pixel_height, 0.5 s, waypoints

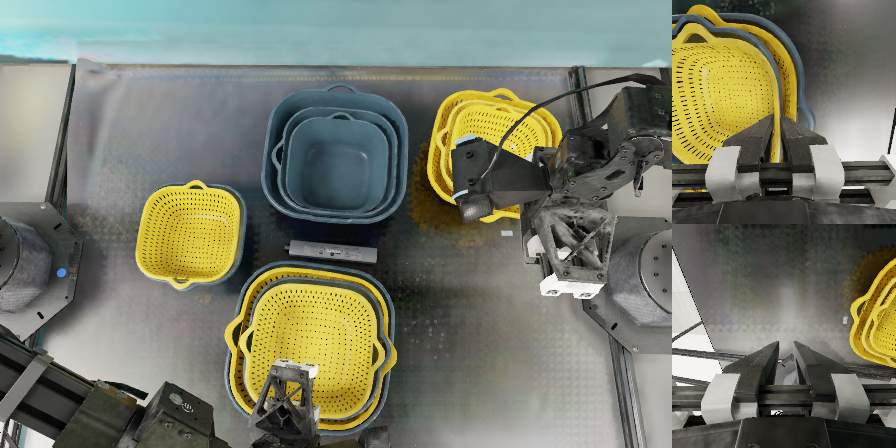R 231 505 123, -1 97 -25, 8 25 96, 14. L -20 622 -50, 23 95 22, -10 25 -96, 4. Camera 716, 3 96 29, 100 -3 0

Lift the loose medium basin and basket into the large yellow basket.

R530254211500500500501 L306409096500500500510
